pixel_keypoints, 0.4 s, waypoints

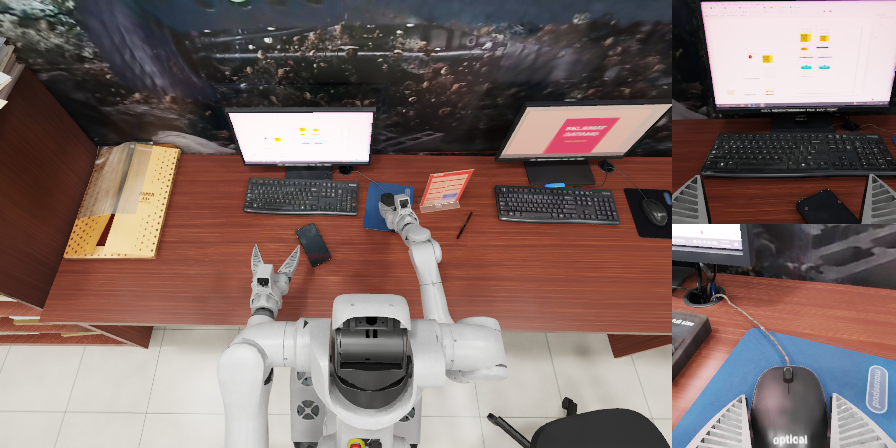R 207 -79 1480, -14 -41 90, 98 -19 7, 63. L -181 77 1190, 3 -66 75, 100 2 -2, 119. Camera 1302, -2 -47 -88

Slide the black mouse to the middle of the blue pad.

R562487500541474499566467500 L443566527460525528437524527
